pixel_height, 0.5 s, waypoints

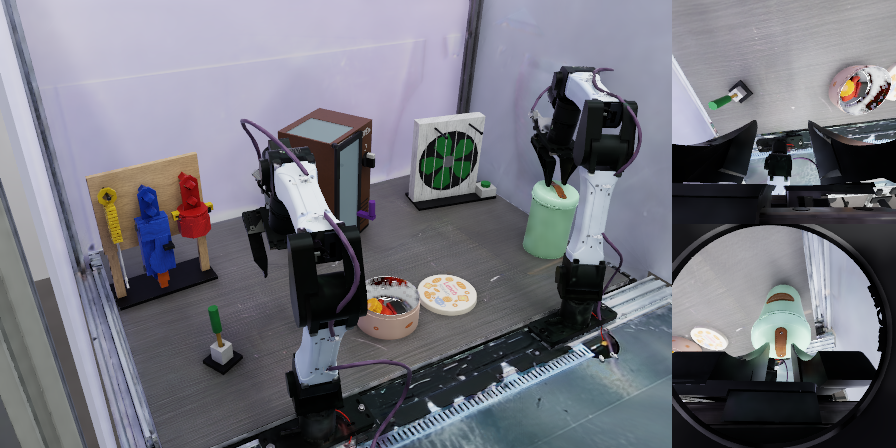R 539 661 1290, -4 99 10, 99 2 15, 36. L -94 649 913, -13 91 40, 95 0 32, 78. Camera 853, 0 52 85, 100 0 0

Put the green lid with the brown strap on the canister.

R555185178497500500499 L286265204500500500501
